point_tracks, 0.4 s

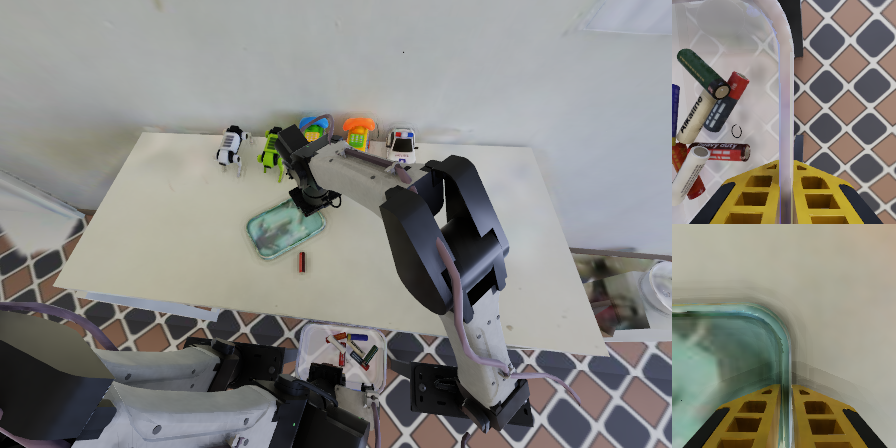R -54 -50 635, -10 22 97, 85 -49 19, 6. L 4 332 508, 34 33 88, -12 94 -31, 2. Camera 563, -3 -44 -90
0: (315.6, 187.5, 0.518)
1: (310.5, 206.9, 0.632)
2: (319.2, 202.1, 0.637)
10: (313.2, 403.5, 0.403)
11: (337.2, 391.9, 0.505)
12: (338.4, 379.7, 0.511)

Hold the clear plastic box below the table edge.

0: (327.4, 203.4, 0.495)
1: (321.1, 220.3, 0.610)
2: (328.0, 216.4, 0.614)
10: (313.3, 403.5, 0.402)
11: (337.3, 391.4, 0.505)
12: (338.4, 380.3, 0.511)
